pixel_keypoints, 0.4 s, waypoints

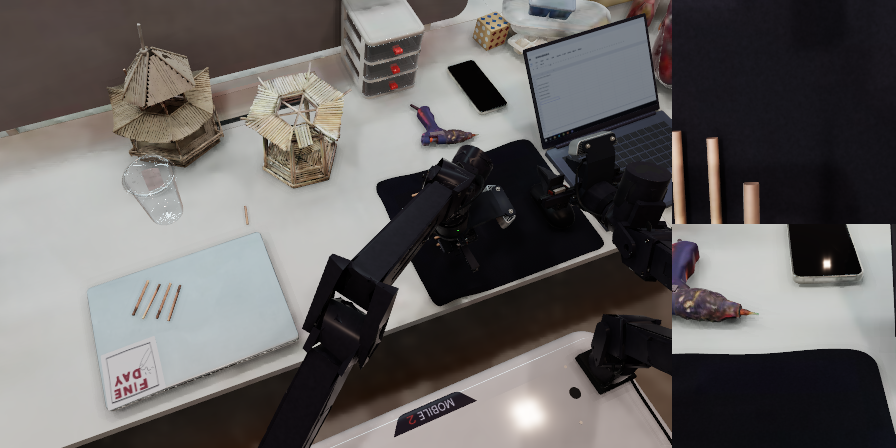R 396 -102 933, -32 -56 76, 94 -29 18, 58. L 215 29 944, 26 33 91, 34 85 -40, 3. Camera 872, 0 -53 -85

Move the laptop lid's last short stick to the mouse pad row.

R766469500699425500738406501 L613492507619531508614519505
